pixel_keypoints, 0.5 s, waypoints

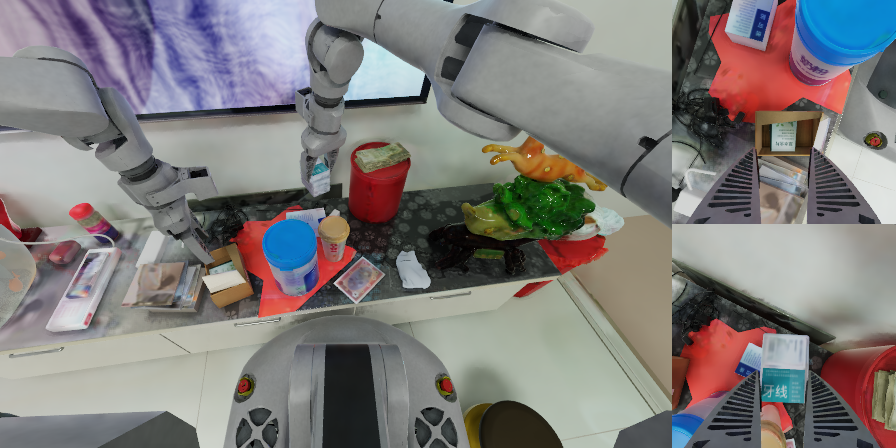R -49 -140 741, -13 45 89, 82 -45 35, 61. L -314 55 651, 7 61 79, 44 69 -58, 69. Base. Head 0 51. Camera 705, 0 -63 -78

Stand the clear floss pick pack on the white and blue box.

R468438567462477571474471546 L344486500373557496366513502 B500500499 E500500
